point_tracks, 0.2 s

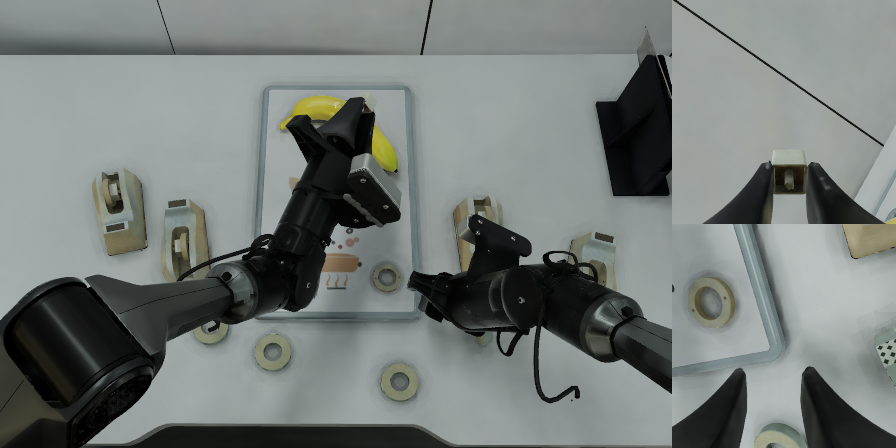R 128 103 839, -30 18 93, 90 38 22, 27. L 27 -126 784, 38 -84 39, 53 54 65, 17. Camera 875, 0 -41 -91
0: (490.1, 300.0, 0.727)
1: (423.1, 300.9, 0.834)
2: (456.4, 314.6, 0.845)
10: (319.3, 200.3, 0.738)
11: (367.8, 124.3, 0.796)
12: (351.5, 103.6, 0.772)

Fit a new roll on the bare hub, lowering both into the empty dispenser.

0: (507.2, 287.7, 0.716)
1: (451.7, 313.2, 0.824)
2: (489.3, 312.7, 0.831)
10: (319.3, 200.2, 0.737)
11: (364.1, 119.6, 0.791)
12: (355.3, 108.4, 0.778)
